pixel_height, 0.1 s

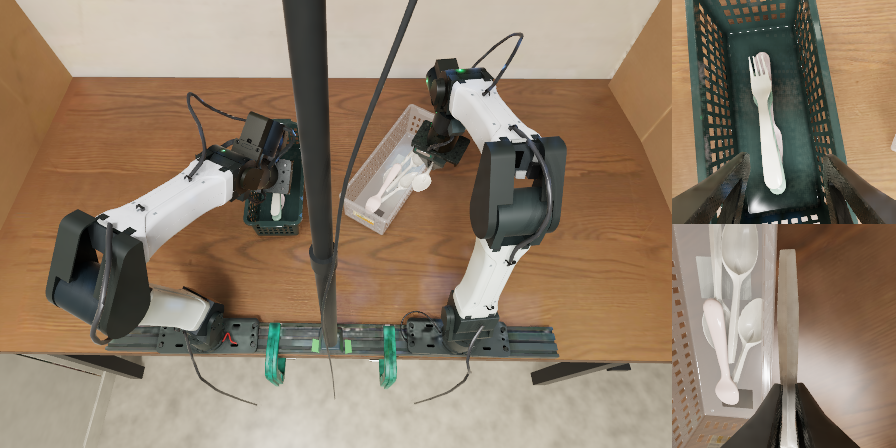R 206 710 535, 1 99 10, 86 4 -51, 9. L -134 700 499, 11 82 56, 99 -3 -16, 47. Camera 838, -1 88 48, 100 1 0

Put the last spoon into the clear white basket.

R423151154508501500491 L258177144505493498501
